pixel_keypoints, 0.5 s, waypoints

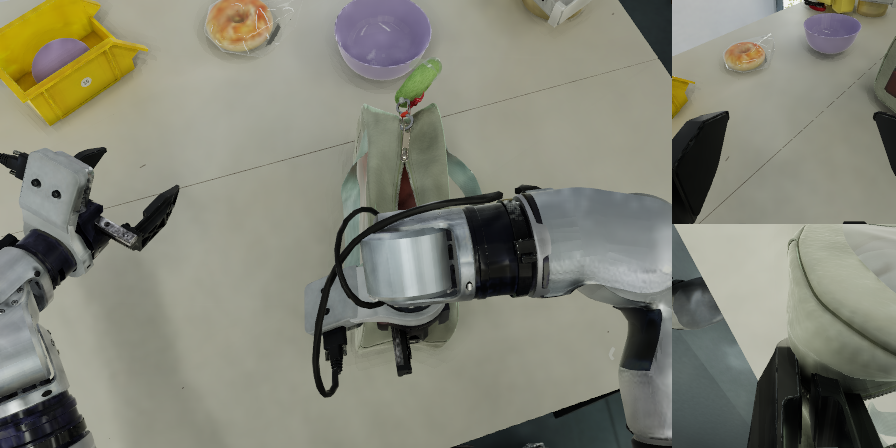R 74 108 596, 12 53 84, -5 -84 54, 4. L -199 -48 600, 45 -65 61, 87 46 -16, 82. Camera 695, 0 -43 -90

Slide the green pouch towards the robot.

R572580496576681497573653493
